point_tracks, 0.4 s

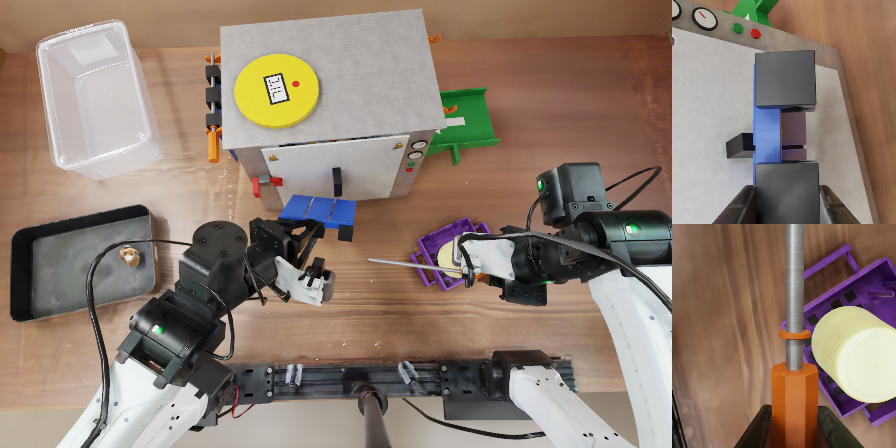R 235 78 608, -26 26 93, 14 -94 30, 15. L -40 13 588, 63 -42 66, -8 80 59, 24. Camera 783, -1 -30 -96
0: (544.5, 260.8, 0.496)
1: (486.0, 285.2, 0.603)
2: (486.5, 262.9, 0.613)
10: (248.0, 272.4, 0.509)
11: (309.0, 243.9, 0.601)
12: (310.2, 220.8, 0.575)

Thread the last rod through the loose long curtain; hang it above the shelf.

0: (536.0, 255.0, 0.492)
1: (477.8, 274.2, 0.601)
2: (478.5, 261.6, 0.607)
10: (251.7, 277.3, 0.526)
11: (313.5, 252.6, 0.613)
12: (314.4, 241.7, 0.603)
